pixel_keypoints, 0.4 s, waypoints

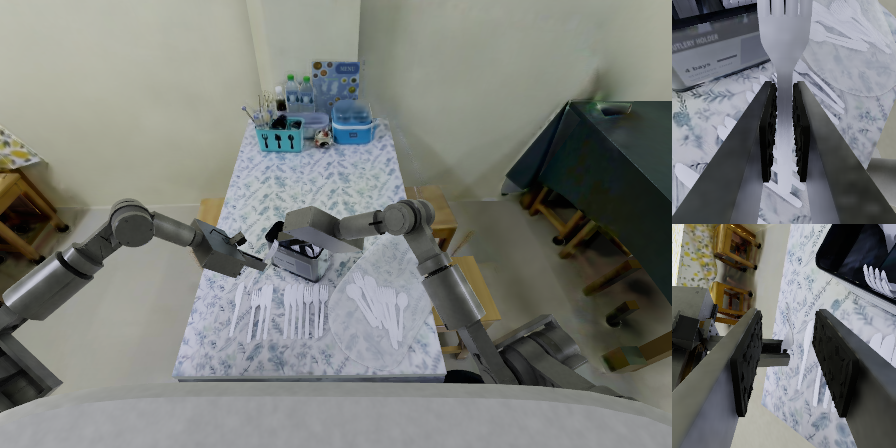R -117 36 783, -72 14 68, 68 34 65, 29. L -195 103 816, 62 39 68, 55 40 -73, 8. Base. Head 0 49. Camera 868, 0 -66 -76

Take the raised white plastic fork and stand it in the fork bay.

R480517530441519527455530525 L384532498427558497425553490 B500500500 E500499
